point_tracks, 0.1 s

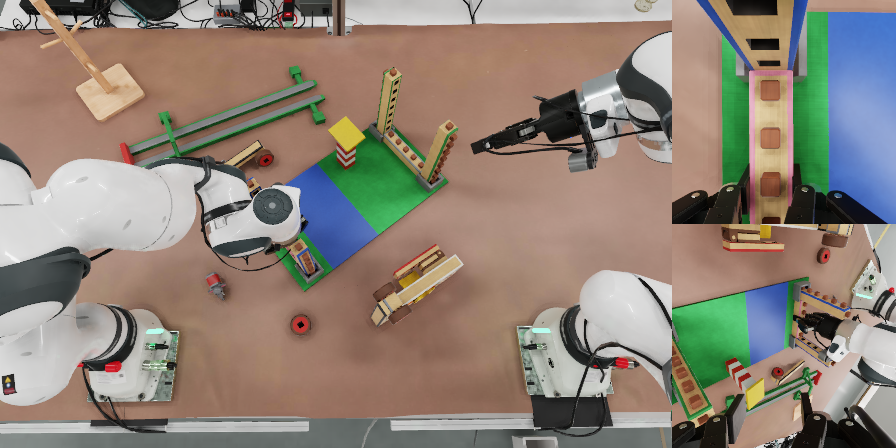R 281 -152 776, -76 22 61, -55 28 -78, 51. L -129 43 1064, -2 20 98, 78 -61 14, 33. Camera 1036, -1 -35 -94
0: (548.8, 122.2, 0.702)
1: (486.2, 143.1, 0.804)
2: (476.4, 148.0, 0.748)
10: (282.6, 231.6, 0.947)
11: (295.4, 234.0, 1.068)
12: (279.5, 246.2, 1.060)

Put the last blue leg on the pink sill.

0: (548.8, 122.2, 0.702)
1: (486.2, 143.0, 0.804)
2: (476.3, 147.9, 0.748)
10: (282.6, 231.6, 0.947)
11: (290.5, 237.7, 1.065)
12: (284.5, 242.4, 1.063)
